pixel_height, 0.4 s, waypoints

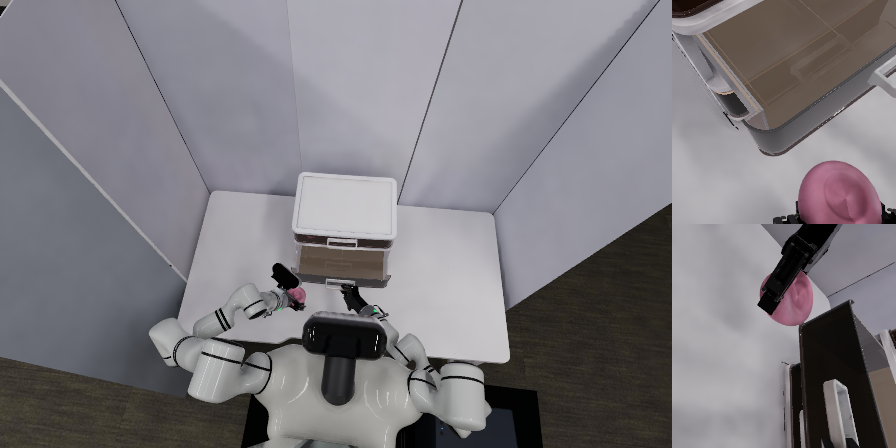R 59 1293 418, -47 52 71, 5 -79 61, 13. L -109 1315 391, 25 92 31, 78 0 -63, 55. Camera 1453, 2 89 46, 100 -2 0

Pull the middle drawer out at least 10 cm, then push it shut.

R344291159500499500487 L294299138500500500498
